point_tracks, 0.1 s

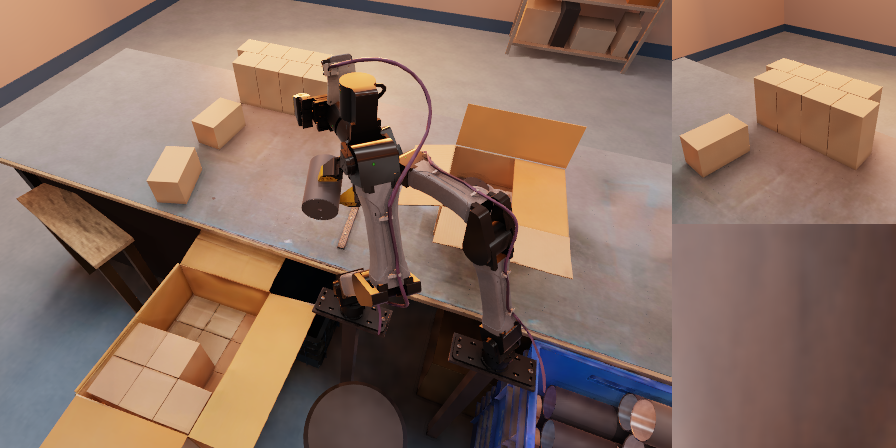R -13 -95 1033, -87 27 41, 49 51 71, 92. L -19 -261 774, -33 -67 67, 94 -25 21, 93. Camera 975, 0 -64 -77
0: (372.0, 174.2, 0.984)
1: (320.4, 176.1, 0.993)
2: (341.2, 200.0, 1.073)
10: (347.4, 123.0, 0.693)
11: (352.9, 88.8, 0.786)
12: (299.6, 98.8, 0.762)

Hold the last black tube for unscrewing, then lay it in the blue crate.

0: (391.6, 164.2, 0.957)
1: (340.7, 164.4, 0.966)
2: (351.6, 184.0, 1.028)
10: (350.3, 127.7, 0.702)
11: (360.6, 95.0, 0.796)
12: (306.9, 102.5, 0.777)
